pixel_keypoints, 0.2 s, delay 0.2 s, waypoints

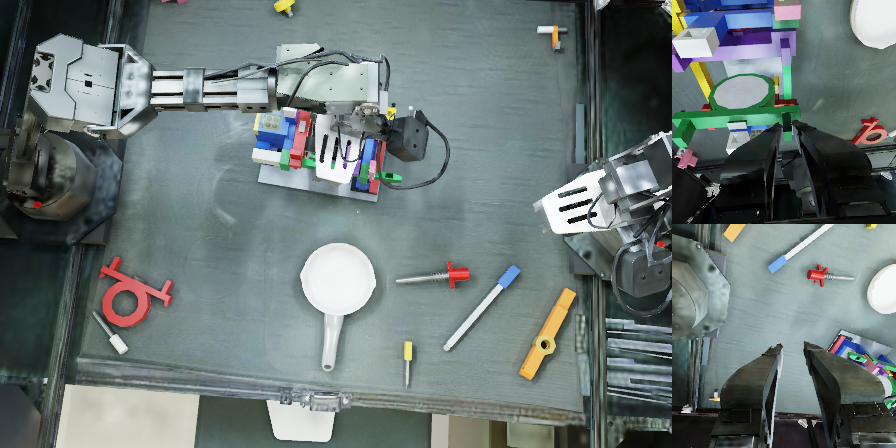R 286 -8 789, -12 26 96, -95 24 -19, 18. L -27 -112 883, -25 17 95, -17 96 -22, 8. Camera 1031, 0 -23 -97

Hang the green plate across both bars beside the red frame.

R776447500740485500709496499 L504348517481398516483379514
